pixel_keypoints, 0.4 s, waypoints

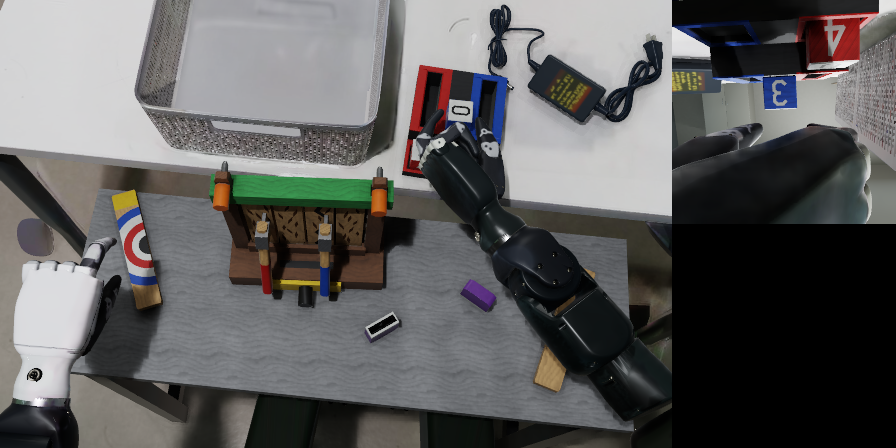R 149 -127 892, 17 -77 62, -98 -20 2, 38, tips -29 82 168, -31 141 177, -32 98 117, -51 101 113, -69 103 108. L -253 43 839, 18 -44 88, 2 -89 -45, 40, tips -12 92 170, -14 149 179, 0 104 118, 20 108 119, 38 109 119. Camera 875, 0 -36 -93

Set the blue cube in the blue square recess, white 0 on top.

R619462514650351507595341510i500500500 L226644500276518499282593501t500500500i500500500
